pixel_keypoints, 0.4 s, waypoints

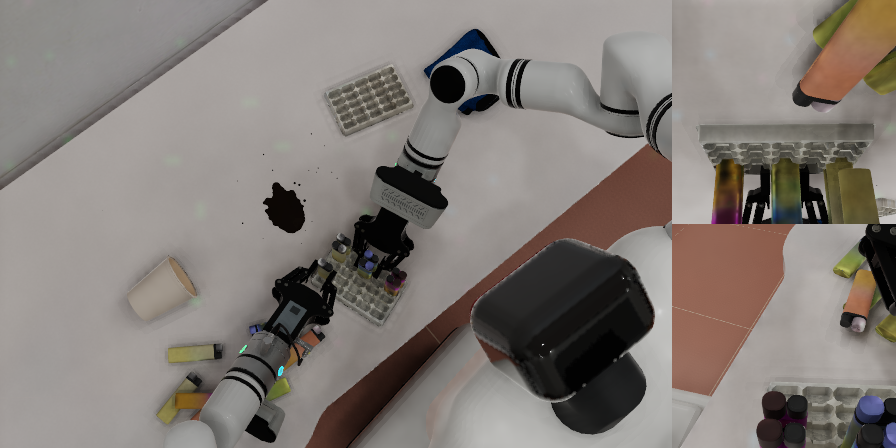R 51 59 1207, -33 73 60, -86 -50 13, 26. L -21 71 1141, 44 -61 66, -86 -50 11, 21. Camera 1203, 0 -26 -97

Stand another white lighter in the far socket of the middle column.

R563470500548572499519546500 L450653508485561506497571508
